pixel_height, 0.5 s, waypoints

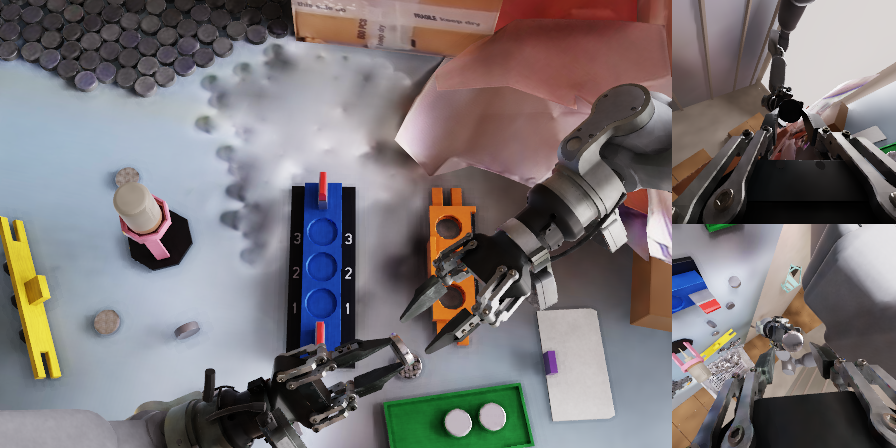R 88 736 152, -76 23 -61, 40 -58 -71, 53. L 54 744 126, 89 -32 32, 45 67 -59, 33. Camera 1002, 0 94 34, 100 0 0

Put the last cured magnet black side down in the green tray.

R406344263500499500501 L388356258500500500467
